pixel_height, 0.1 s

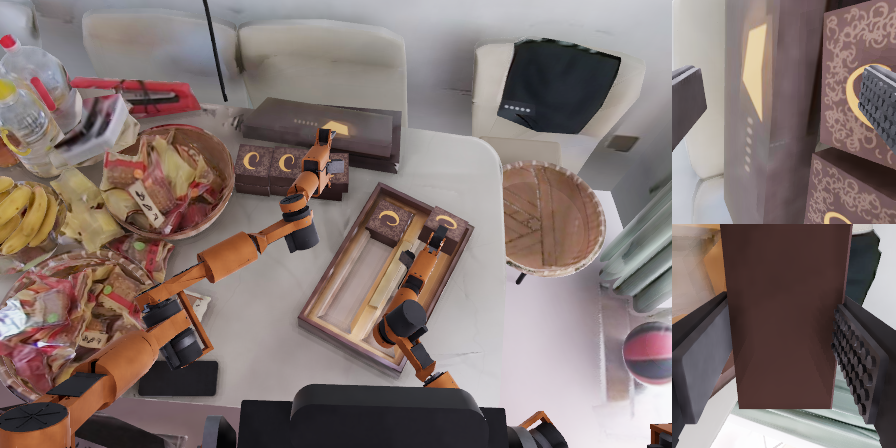R 250 1249 593, 42 42 80, 23 -91 36, 43. L 10 1223 812, 23 59 77, -1 80 -61, 72. Camera 1364, 2 89 45, 100 -2 0

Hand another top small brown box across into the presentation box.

R437241103500499500497 L331149142500500500501
